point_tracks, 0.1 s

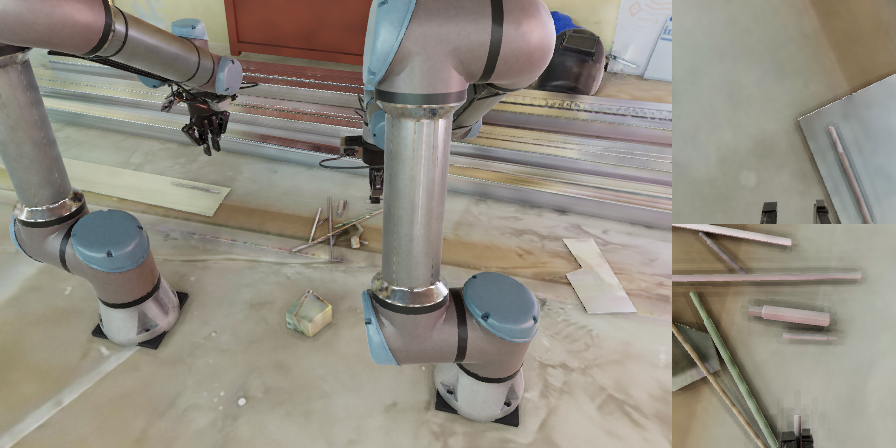R 98 -65 1242, 0 77 64, 0 -64 77, 5. L -325 -197 1298, 0 76 65, -64 50 -58, 24. Camera 795, 0 -76 -65
0: (377.8, 157.0, 1.165)
1: (375.6, 200.9, 1.233)
2: (375.0, 195.0, 1.251)
10: (203.3, 106.4, 1.220)
11: (204.6, 152.0, 1.285)
12: (218.0, 145.0, 1.311)

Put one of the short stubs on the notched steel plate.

0: (377.9, 154.0, 1.160)
1: (375.7, 197.6, 1.230)
2: (375.2, 192.7, 1.245)
10: (203.3, 106.5, 1.220)
11: (204.6, 152.0, 1.285)
12: (217.9, 145.1, 1.311)
